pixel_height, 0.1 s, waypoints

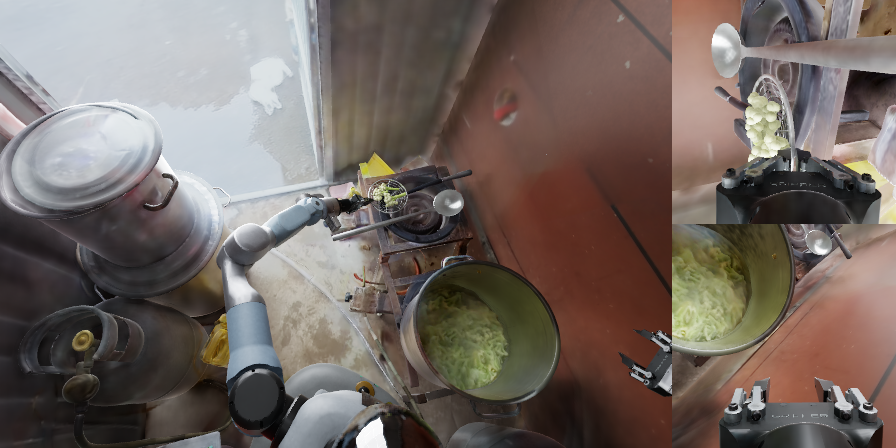R 572 681 78, 21 85 48, 43 -52 74, 50. L 142 1133 665, 80 44 41, -43 89 -14, 7. Camera 1155, 0 90 44, 100 0 0

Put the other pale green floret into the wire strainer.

R629343474500498500501 L372201022500500501493
